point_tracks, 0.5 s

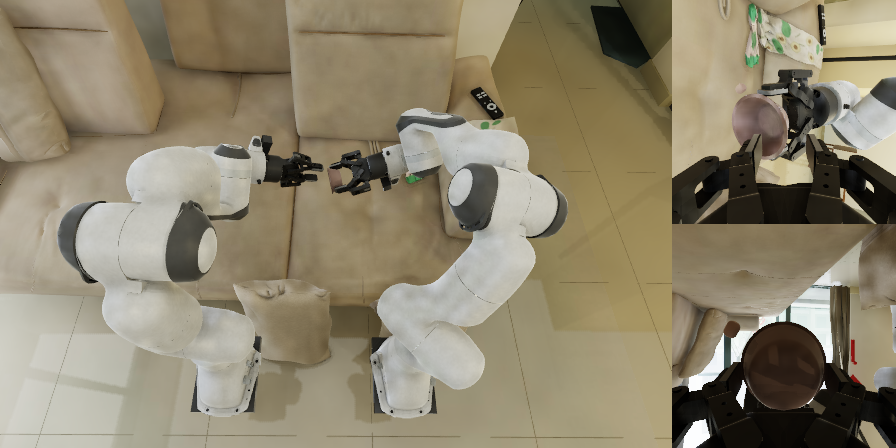R -1 -137 1170, -96 27 10, 20 87 -46, 72. L -62 -148 1121, 89 3 45, 40 -50 -77, 40. Camera 1194, 2 -47 -88
0: (373.9, 167.1, 1.158)
1: (332.6, 166.4, 1.191)
2: (338.6, 191.2, 1.149)
10: (274.4, 169.0, 1.067)
11: (318.2, 166.3, 1.097)
12: (310.8, 178.9, 1.144)

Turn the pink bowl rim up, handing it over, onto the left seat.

0: (373.9, 166.9, 1.157)
1: (333.9, 171.5, 1.182)
2: (337.3, 185.5, 1.158)
10: (281.7, 171.7, 1.084)
11: (325.0, 167.0, 1.107)
12: (318.9, 179.3, 1.155)
